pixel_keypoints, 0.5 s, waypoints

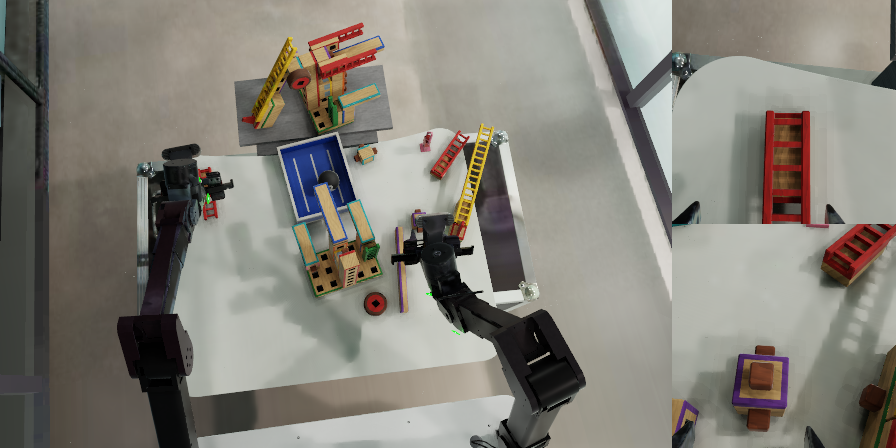R 194 19 1179, -7 -58 81, 100 -8 3, 47. L -309 -89 1187, -15 -33 93, 98 -18 9, 52. Camera 1200, 0 -29 -96

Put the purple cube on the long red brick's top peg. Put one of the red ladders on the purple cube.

R600565500574515500601511500 L361456528383429525349439526
